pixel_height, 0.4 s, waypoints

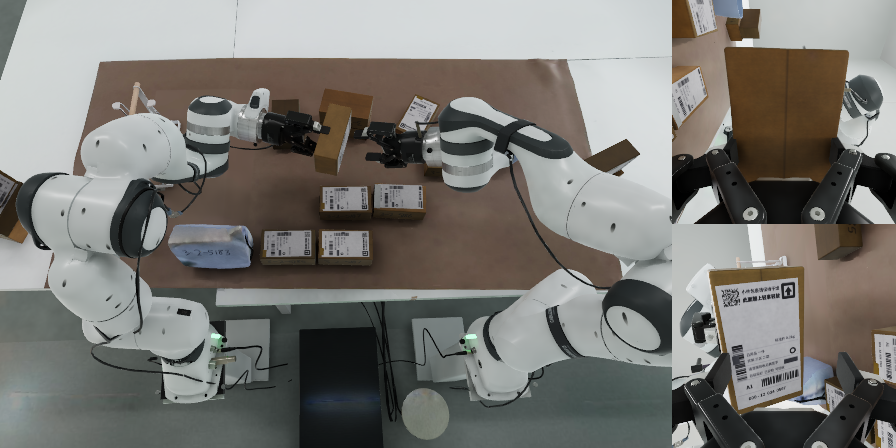R 48 886 557, -90 36 25, 35 93 -11, 88. L -27 883 569, 97 0 -26, 0 -100 1, 79. Camera 1135, -1 93 37, 100 1 0

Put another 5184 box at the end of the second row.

R352141271503498508500 L329142252500500500460
